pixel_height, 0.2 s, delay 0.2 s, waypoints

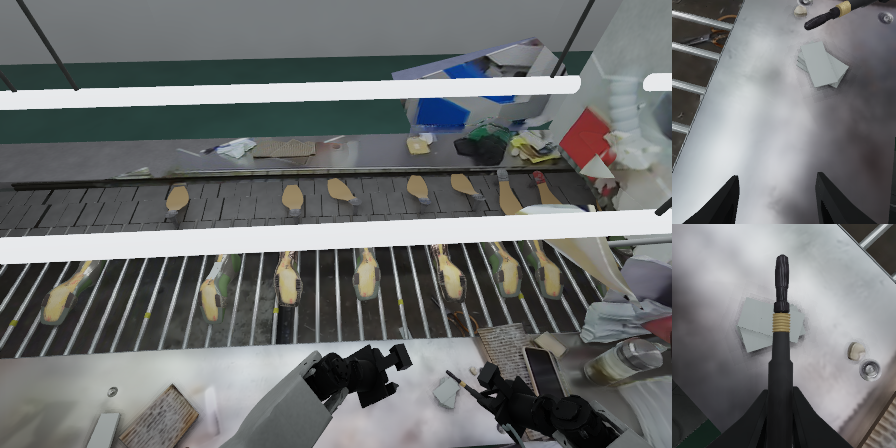R 328 809 158, -36 86 35, 66 -3 75, 14. L 120 785 202, 64 74 19, 29 0 -96, 47. Base. Camera 900, 0 78 63, 100 0 0

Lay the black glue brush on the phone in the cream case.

R545391074497561501486 L446376075499517501499 B499500500
